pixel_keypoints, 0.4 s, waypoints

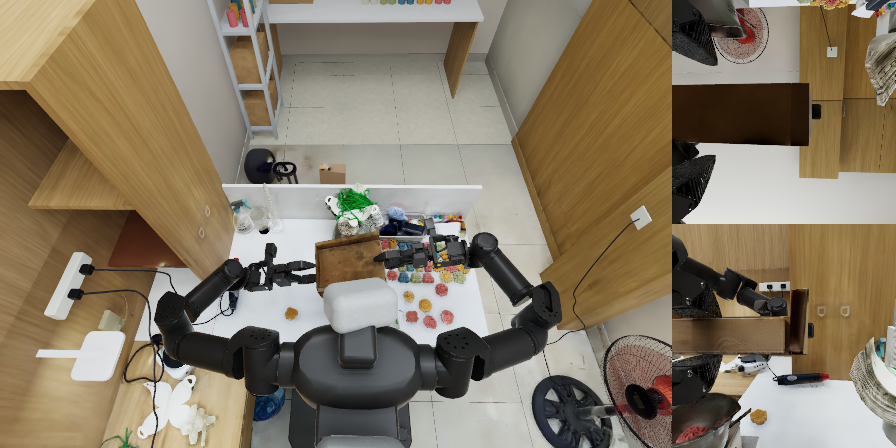R 140 128 1144, -97 16 17, 23 51 83, 33. L -54 162 1167, 98 -14 -16, -21 -51 -83, 87. Camera 1395, -2 -53 -85

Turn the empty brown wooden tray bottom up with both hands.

R577549500540553507542559494 L454574499483559510489573489
